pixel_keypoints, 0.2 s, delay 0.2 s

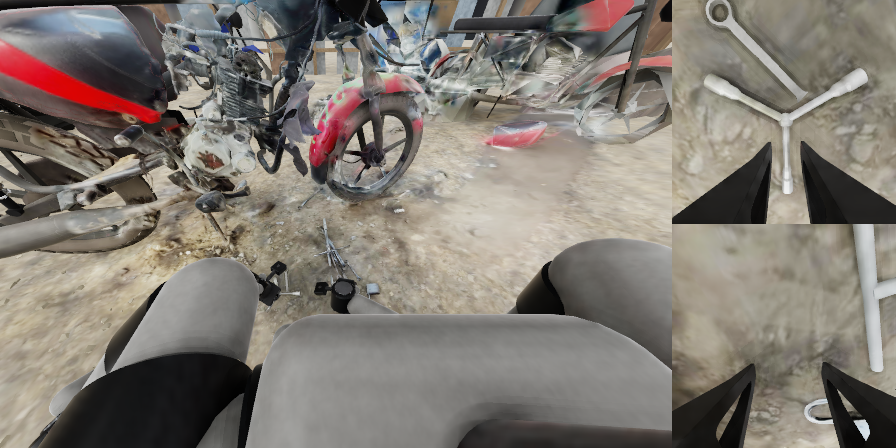R 33 304 711, 0 71 71, 21 -69 69, 59. L -237 275 724, 15 53 84, 87 34 -36, 25. Base. Camera 747, 0 -70 -72

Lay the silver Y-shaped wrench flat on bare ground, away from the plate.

R510598499506638493511603504 L424594501444611498434600504 B500500500
